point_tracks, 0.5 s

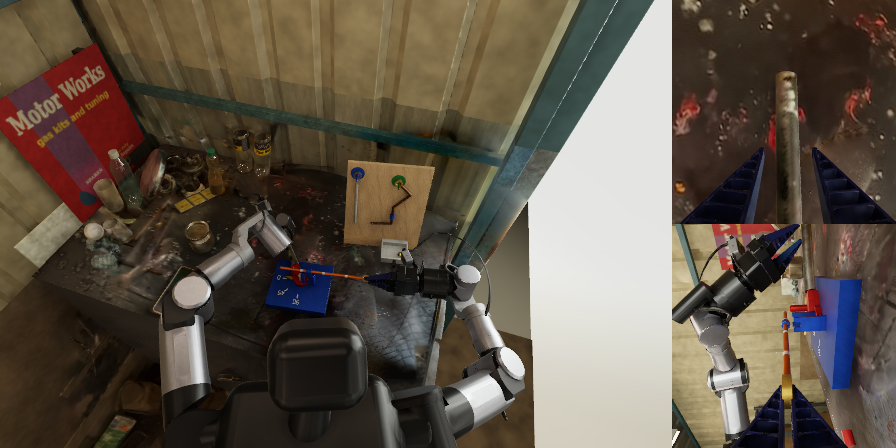R 94 167 1069, -98 -12 13, 2 64 76, 8. L -190 28 1235, -5 -2 100, 90 -44 3, 43. Camera 1040, 0 -63 -78
0: (407.1, 284.8, 1.053)
1: (367.2, 276.9, 1.058)
2: (366.8, 281.6, 1.079)
10: (277.5, 233.8, 1.115)
11: (289.6, 228.1, 1.236)
12: (273.4, 236.1, 1.234)

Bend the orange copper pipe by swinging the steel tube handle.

0: (406.8, 286.0, 1.061)
1: (367.1, 278.7, 1.069)
2: (366.8, 282.2, 1.084)
10: (278.3, 233.7, 1.139)
11: (284.8, 230.8, 1.259)
12: (279.8, 233.3, 1.259)
